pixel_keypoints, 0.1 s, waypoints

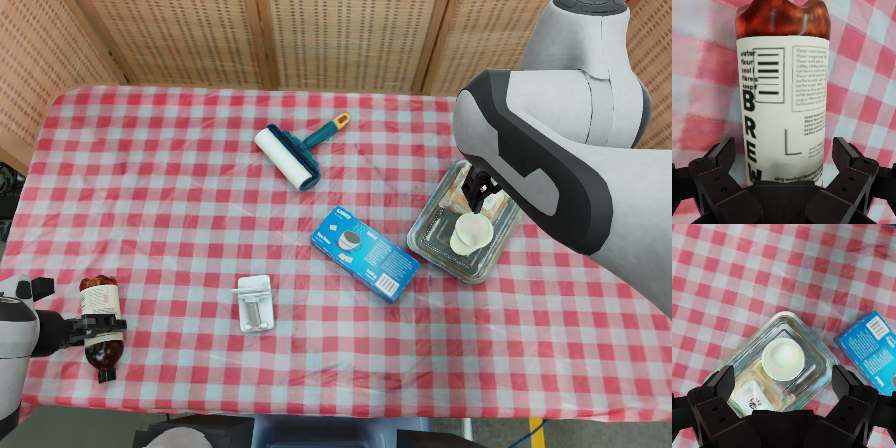R 269 -37 705, 5 57 82, -97 22 -10, 85. L -436 205 816, 35 22 91, 90 -36 -26, 85. Camera 874, 1 -35 -94

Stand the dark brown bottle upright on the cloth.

R686389499695455500632478500 L209664500283656505257671493
